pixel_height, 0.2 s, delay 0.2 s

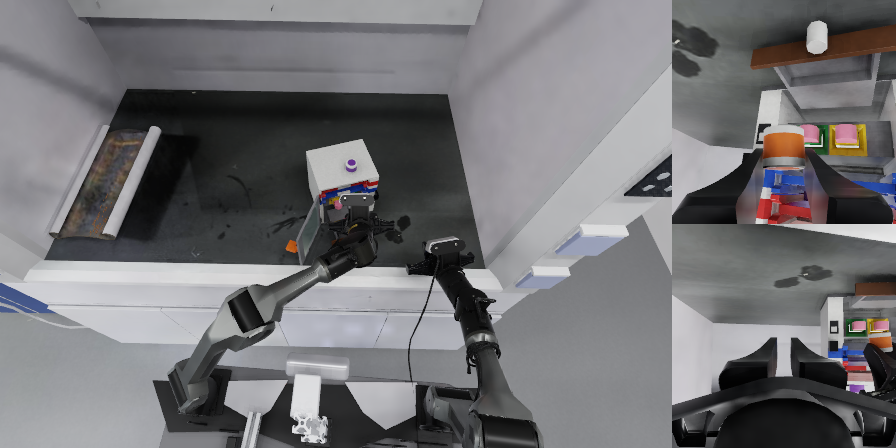R 244 828 424, -17 47 87, -98 1 -19, 12. L 77 827 511, 10 64 76, -99 9 5, 29. Camera 940, 1 86 51, 100 -1 0

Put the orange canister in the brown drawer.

R429247112500500500499 L354218092501490509471
